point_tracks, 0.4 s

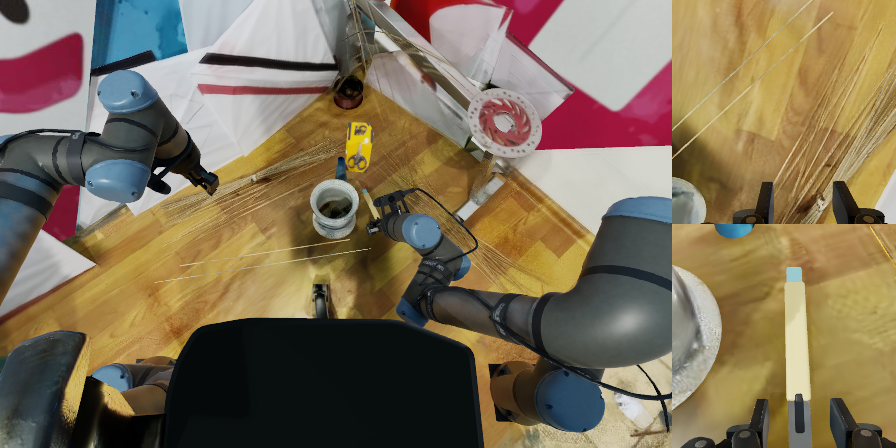R 137 -10 1048, -18 -11 98, 93 -34 14, 44. L -315 -91 800, 1 37 93, -86 -47 19, 42. Camera 986, 0 -37 -93
0: (393.4, 225.1, 0.931)
1: (370.6, 224.3, 1.044)
2: (389.3, 217.4, 1.053)
10: (182.1, 158.0, 0.689)
11: (193.7, 180.0, 0.806)
12: (214.1, 191.8, 0.794)

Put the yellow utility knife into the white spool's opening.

0: (393.7, 225.4, 0.932)
1: (377.3, 222.3, 1.048)
2: (383.2, 220.1, 1.051)
10: (182.1, 157.9, 0.688)
11: (193.6, 179.9, 0.806)
12: (214.2, 191.8, 0.794)
